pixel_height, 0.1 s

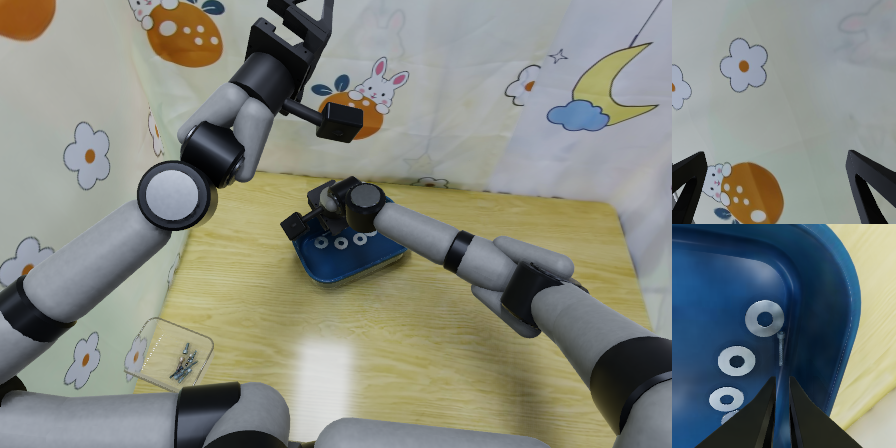R -14 764 488, -10 98 19, -53 -21 82, 8. L -27 283 449, 46 -8 88, -32 91 25, 89. Camera 830, 0 84 54, 100 0 0

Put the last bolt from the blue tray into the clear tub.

R329227045500499499499 L313025547500500500499
